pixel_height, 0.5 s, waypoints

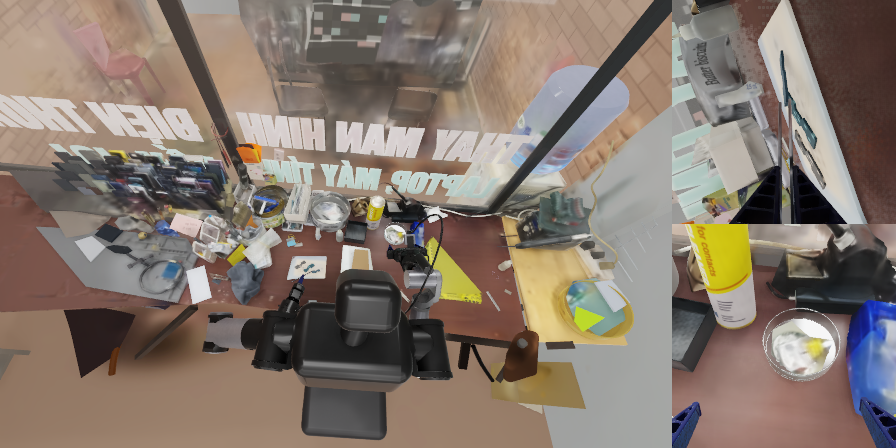R 294 1157 507, -7 61 79, 100 0 9, 103. L -160 1303 406, 29 35 89, -33 91 -25, 10. Camera 1345, 0 88 47, 100 0 0

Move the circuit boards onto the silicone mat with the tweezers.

L298280046500500500501
